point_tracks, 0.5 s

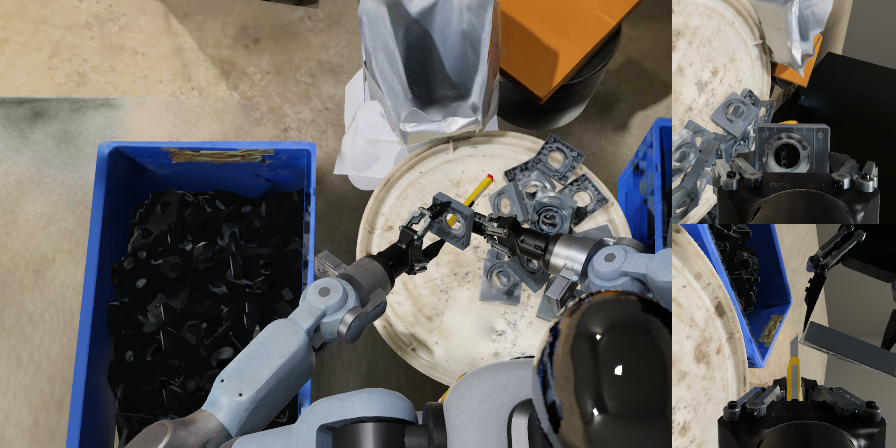R 220 -12 1652, -81 -33 48, -25 -54 -80, 16. L 188 -4 1594, 68 -46 57, 2 -77 -64, 80. Camera 1718, 0 -36 -93
0: (521.1, 240.1, 1.595)
1: (461.1, 222.7, 1.666)
2: (458.3, 211.6, 1.638)
10: (401.3, 255.6, 1.525)
11: (448.8, 198.9, 1.562)
12: (443.2, 244.0, 1.626)

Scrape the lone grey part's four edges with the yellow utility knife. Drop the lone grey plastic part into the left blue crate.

0: (529.7, 244.0, 1.584)
1: (468.2, 223.8, 1.649)
2: (466.7, 217.6, 1.632)
10: (401.3, 257.0, 1.526)
11: (447.6, 210.0, 1.576)
12: (444.1, 237.0, 1.615)
